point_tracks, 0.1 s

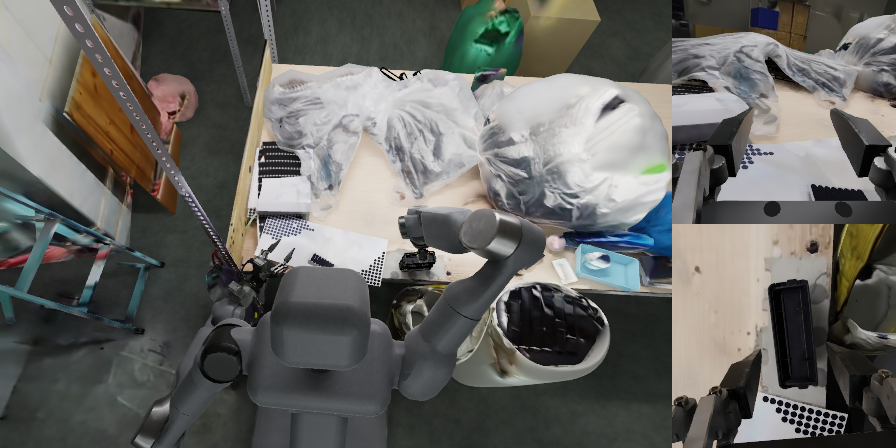R 303 101 1293, 22 35 91, 8 92 -37, 55. L -176 76 1278, 57 -72 38, 82 46 -35, 62. Camera 1342, 2 -46 -89
0: (421.0, 242.3, 1.183)
1: (419.5, 242.5, 1.307)
2: (423.0, 262.6, 1.279)
10: (263.9, 272.2, 1.232)
11: (295.1, 251.4, 1.263)
12: (277.1, 240.2, 1.292)

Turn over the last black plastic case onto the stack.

0: (426.2, 234.5, 1.161)
1: (424.4, 234.8, 1.284)
2: (428.0, 255.4, 1.257)
10: (264.0, 272.2, 1.232)
11: (295.3, 251.5, 1.263)
12: (277.1, 240.1, 1.292)
